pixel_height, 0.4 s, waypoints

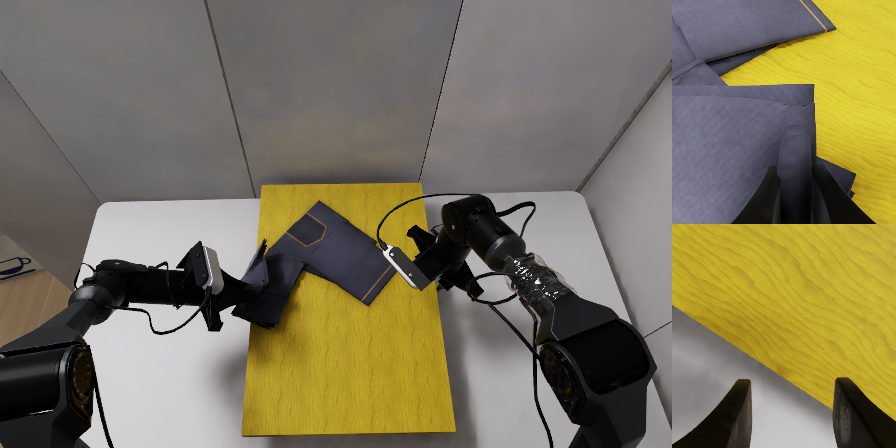R 183 800 378, -5 100 2, -63 -5 77, 33. L -157 778 342, 84 52 16, 32 -25 -91, 12. Camera 941, 0 85 53, 100 0 0

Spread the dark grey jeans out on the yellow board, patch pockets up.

R434279141500500500499 L248291170520531527488
